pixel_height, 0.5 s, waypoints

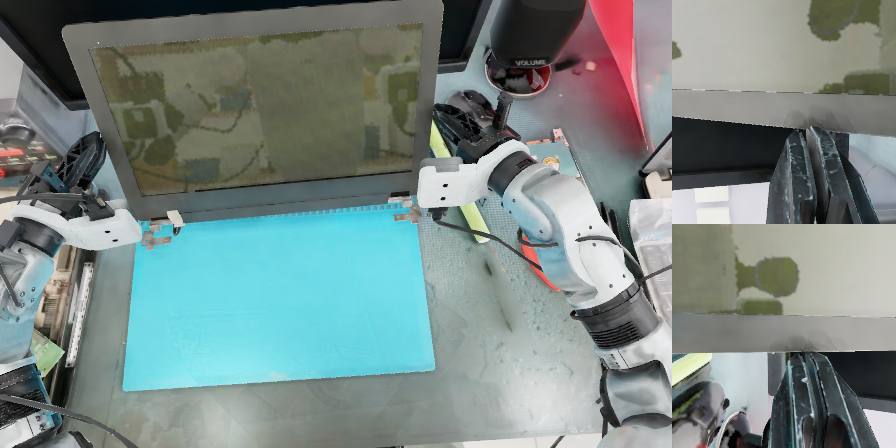R 117 497 329, -52 27 81, -5 -96 29, 0. L -260 489 286, 30 9 95, 2 99 -10, 0. Camera 639, 0 93 37, 100 0 0

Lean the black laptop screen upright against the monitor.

R408094154519485504500 L121118153517512502500
